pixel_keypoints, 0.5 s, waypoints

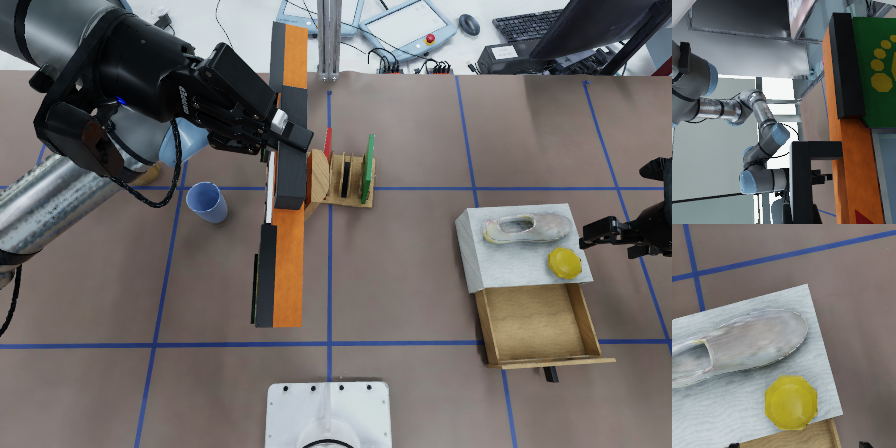R 511 47 637, -2 35 94, 98 20 -5, 87. L -39 -79 324, 90 40 19, -30 25 92, 15. Camera 820, 2 -35 -94

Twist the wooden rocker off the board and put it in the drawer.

R826505500737529500797545500 L334283487456381467460366509
